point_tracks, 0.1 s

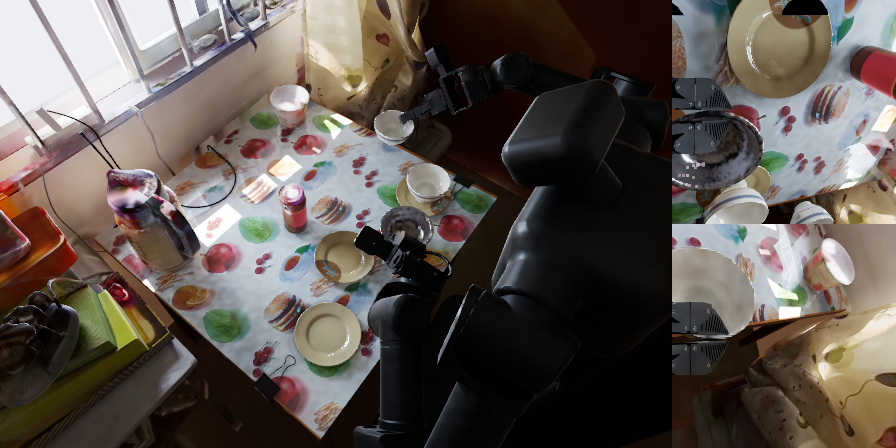R 200 -305 1314, -54 15 83, 73 -41 55, 7. L 134 49 1092, -5 -10 99, 54 -84 -6, 10. Camera 996, 0 -57 -82
0: (435.6, 102.6, 1.215)
1: (402.5, 119.4, 1.307)
2: (408.5, 116.8, 1.321)
10: (401.9, 252.4, 0.973)
11: (395.6, 239.1, 1.092)
12: (388.8, 249.5, 1.093)

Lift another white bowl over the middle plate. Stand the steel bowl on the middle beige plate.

0: (435.3, 103.3, 1.213)
1: (402.8, 119.9, 1.306)
2: (407.2, 117.9, 1.317)
10: (401.4, 252.3, 0.973)
11: (394.1, 240.6, 1.092)
12: (389.5, 247.6, 1.093)
